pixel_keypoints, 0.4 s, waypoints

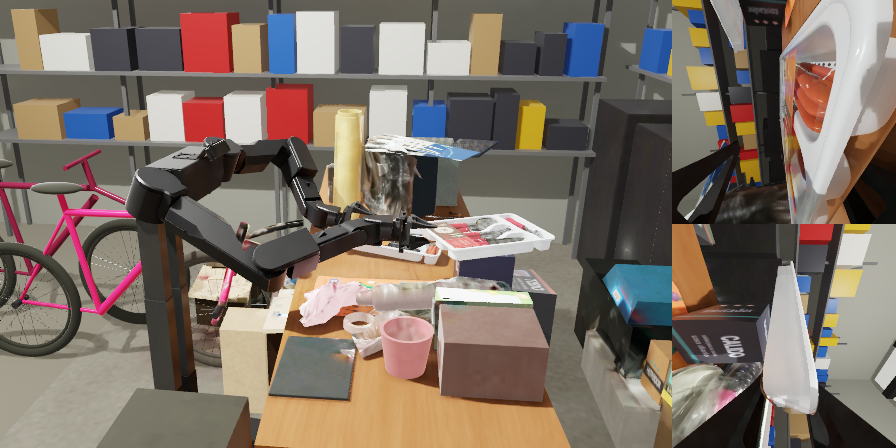R 263 26 1692, 99 5 -13, 0 -94 -34, 37. L 109 13 2084, 95 24 -19, -16 91 38, 99. Base. Camera 794, 0 -94 -34

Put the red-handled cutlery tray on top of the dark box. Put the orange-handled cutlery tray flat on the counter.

R552515502596523498597512505 L498493500529532501535480499
